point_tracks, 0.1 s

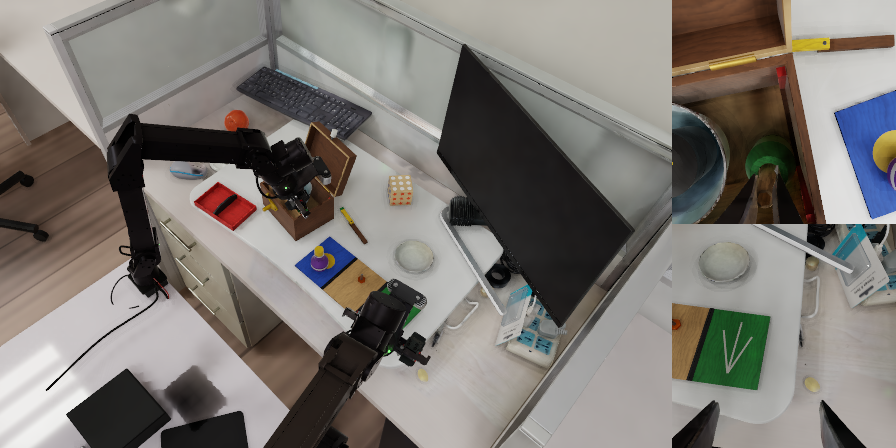R 118 198 996, 42 -2 91, 80 48 -36, 62. L -83 -46 1272, 34 43 84, 47 69 -55, 12. Camera 1063, 0 -61 -79
0: (376.2, 341.9, 0.887)
1: (380.4, 316.3, 1.011)
2: (417.0, 340.2, 0.981)
10: (280.5, 180.5, 1.172)
11: (304.5, 209.7, 1.263)
12: (298.7, 200.7, 1.281)

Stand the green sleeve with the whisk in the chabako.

0: (376.3, 342.0, 0.887)
1: (380.1, 316.1, 1.011)
2: (417.3, 340.3, 0.981)
10: (280.5, 180.5, 1.172)
11: (305.5, 211.4, 1.260)
12: (297.7, 199.2, 1.284)
